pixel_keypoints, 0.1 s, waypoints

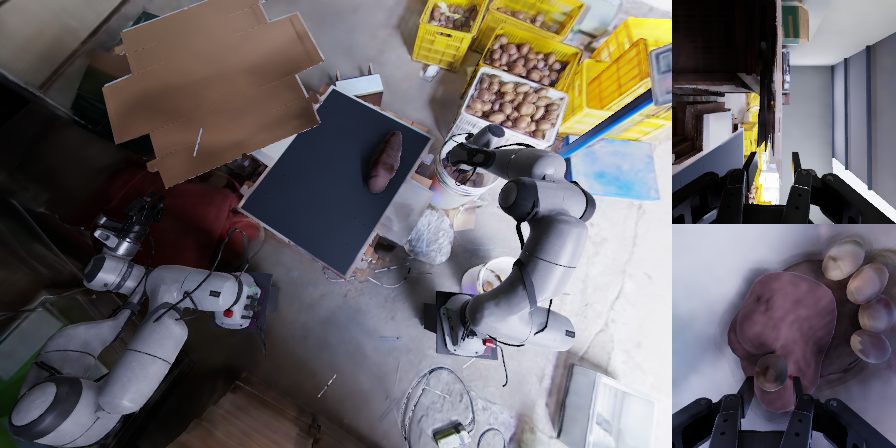R 582 -283 1304, -6 20 98, 70 71 -10, 44. L -651 -100 928, 44 -87 20, -4 -24 -97, 40. Camera 1466, -4 -27 -96

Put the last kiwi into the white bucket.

R625402509608410508617423509 L303502501317456506327462495
